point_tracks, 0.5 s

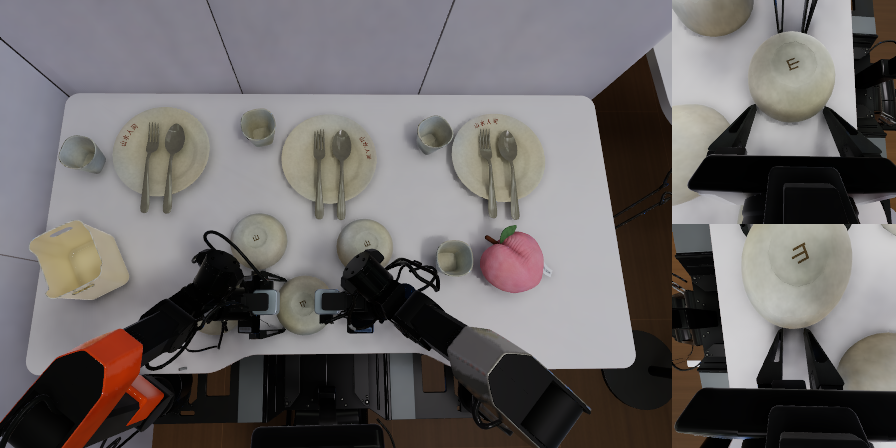R 5 161 823, -53 19 82, 1 -97 23, 24. L -109 161 821, 70 15 70, 1 97 -22, 94. Camera 850, 2 -23 -97
0: (375.3, 303.1, 0.724)
1: (338.4, 316.3, 0.818)
2: (338.5, 294.0, 0.828)
10: (228.0, 303.9, 0.737)
11: (280.5, 334.6, 0.808)
12: (281.8, 276.4, 0.833)

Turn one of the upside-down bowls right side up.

0: (368.4, 303.7, 0.724)
1: (331.7, 317.2, 0.817)
2: (331.6, 294.8, 0.827)
10: (233.6, 301.9, 0.722)
11: (287.0, 334.4, 0.790)
12: (290.2, 275.1, 0.814)
